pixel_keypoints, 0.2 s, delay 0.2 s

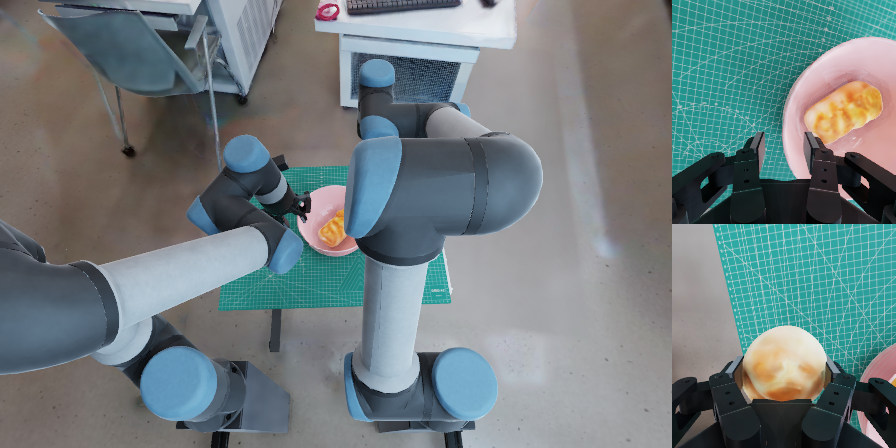R 92 -181 1079, 2 49 87, -13 87 -48, 64. L -104 -10 967, 22 42 88, 94 -33 -8, 36. Camera 973, -2 -48 -88

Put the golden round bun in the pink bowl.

R525396400526432401518450420 L441460500
